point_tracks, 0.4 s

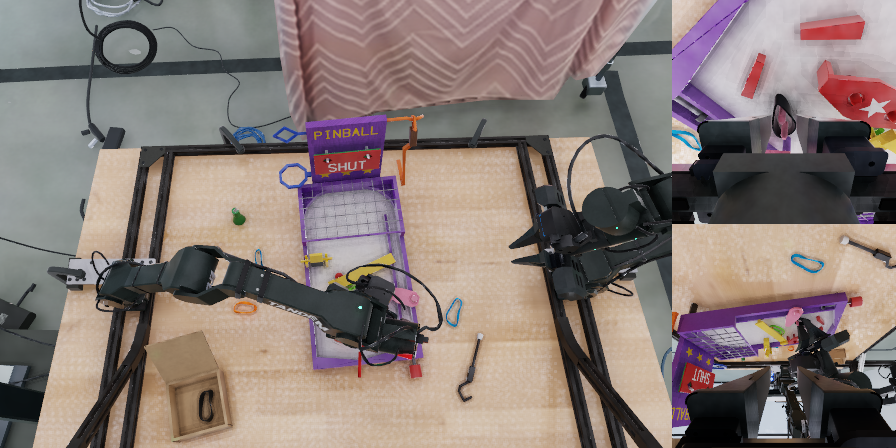R 313 51 831, -70 31 64, 0 90 -44, 24. L 77 180 978, 25 1 97, -87 -43 23, 23. Camera 997, -2 -43 -90
0: (590.0, 232.7, 0.755)
1: (515.5, 241.9, 0.841)
2: (519.7, 265.4, 0.822)
10: (362.6, 324.1, 0.862)
11: (364.8, 307.9, 0.983)
12: (383.5, 317.9, 0.973)

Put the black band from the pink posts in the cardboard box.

0: (590.0, 232.7, 0.755)
1: (515.5, 241.8, 0.841)
2: (519.7, 265.5, 0.822)
10: (361.8, 321.3, 0.825)
11: (365.4, 305.7, 0.946)
12: (382.1, 314.5, 0.938)
